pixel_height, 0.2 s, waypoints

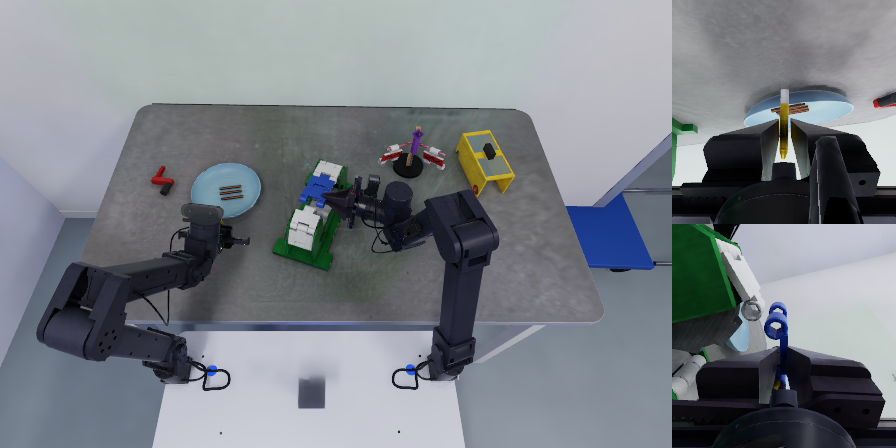R -10 774 553, -95 0 31, 7 -97 21, 6. L -282 858 509, -2 60 80, -99 -12 6, 7. Camera 928, 2 85 52, 100 -2 0

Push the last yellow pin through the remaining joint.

R325196154500500500494 L221233070481510509493
